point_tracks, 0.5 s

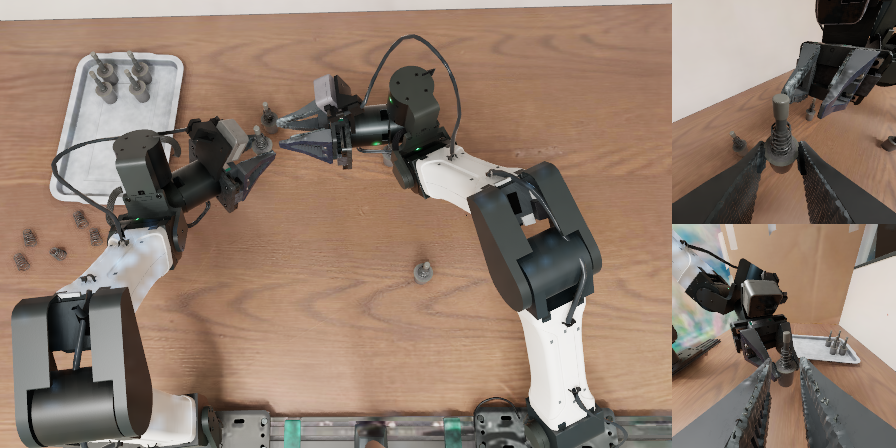R -70 -129 797, -100 10 0, -9 -94 32, 31. L -113 -110 828, 74 -48 46, 64 72 -27, 26. Camera 895, -3 -33 -94
0: (371.0, 125.2, 0.796)
1: (288.1, 149.6, 0.788)
2: (285.8, 117.7, 0.805)
10: (189.7, 186.8, 0.772)
11: (269.1, 160.5, 0.822)
12: (250.4, 139.4, 0.834)

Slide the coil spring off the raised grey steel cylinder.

0: (346.6, 128.7, 0.800)
1: (263.9, 153.1, 0.792)
2: (262.1, 121.3, 0.808)
10: (189.3, 186.7, 0.773)
11: (266.7, 158.0, 0.823)
12: (252.2, 141.7, 0.833)
